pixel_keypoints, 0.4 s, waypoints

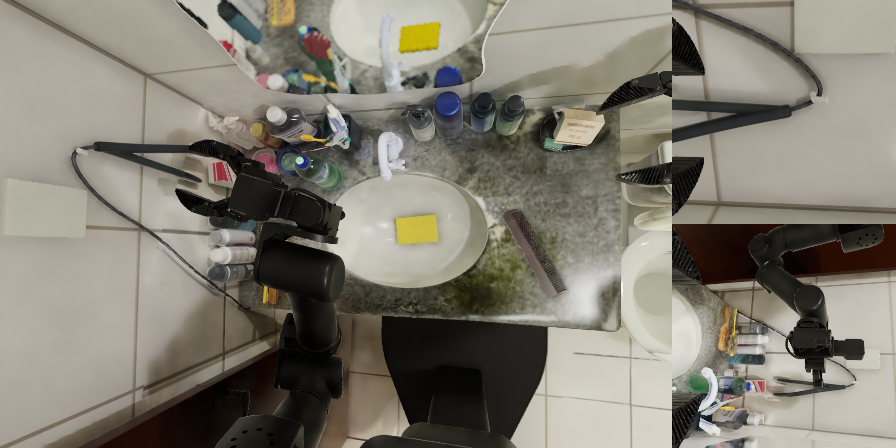R 359 -105 546, -87 24 44, -21 -97 11, 84. L -243 -88 689, -91 -31 29, 31 -95 -5, 65. Camera 982, -29 -5 -95

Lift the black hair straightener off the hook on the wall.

R873333501781435502760328501 L397444516345375516331451517
